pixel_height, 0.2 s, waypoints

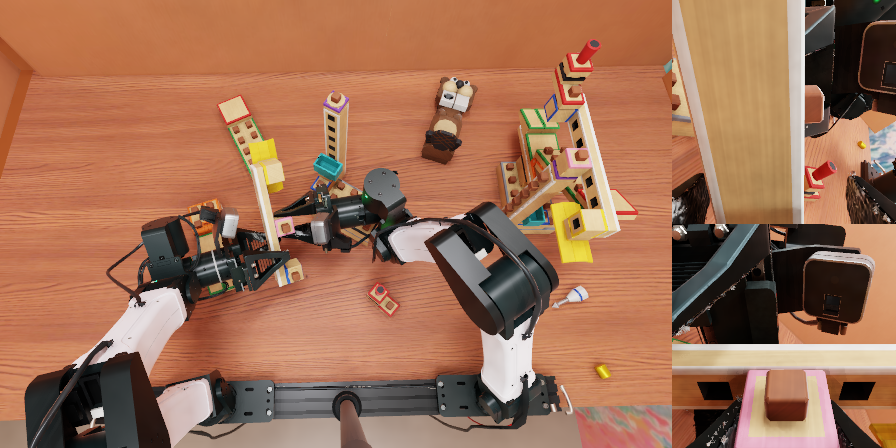R -95 645 235, -98 0 -18, -13 -69 71, 30. L -104 661 193, 93 15 34, 35 -68 -65, 69. Camera 796, 0 94 34, 100 0 0

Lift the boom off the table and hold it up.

R283223151500500500470 L279254120494498501501
